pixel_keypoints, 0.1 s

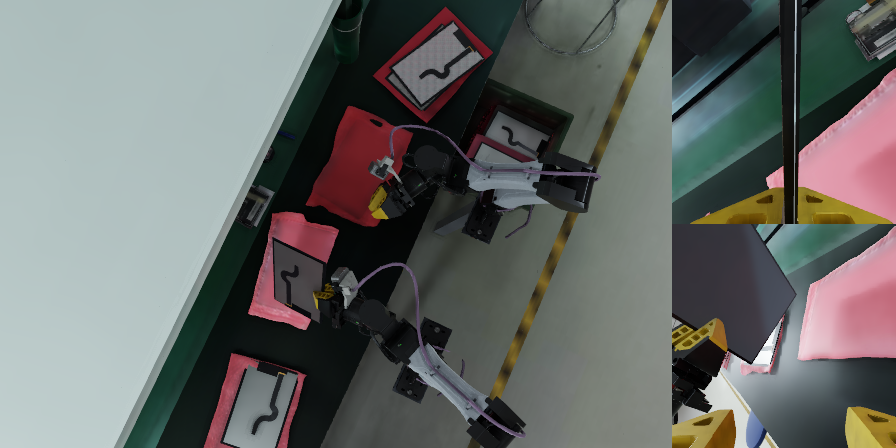R 95 -34 1331, -81 57 14, -11 -38 92, 43. L -42 164 1294, -86 -33 38, 50 -58 64, 3. Camera 1486, 0 -10 -99

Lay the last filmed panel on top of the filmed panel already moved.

R584433472544477452535464459 L527637486483600477480608481
